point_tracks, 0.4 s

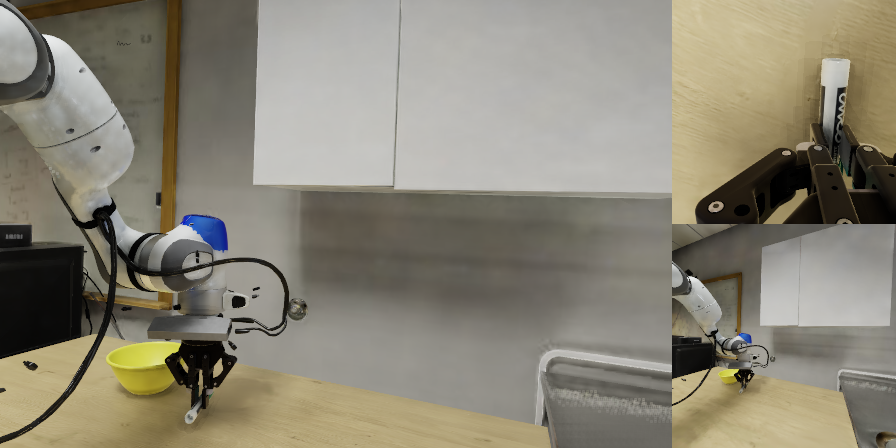R -257 334 809, -4 100 3, -100 -4 3, 16. Camera 395, 4 -100 -2
0: (202.0, 337.7, 0.805)
1: (209.7, 400.9, 0.808)
2: (190.7, 400.0, 0.809)

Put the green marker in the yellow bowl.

0: (186.7, 290.5, 0.834)
1: (189.7, 351.8, 0.836)
2: (179.5, 351.3, 0.836)
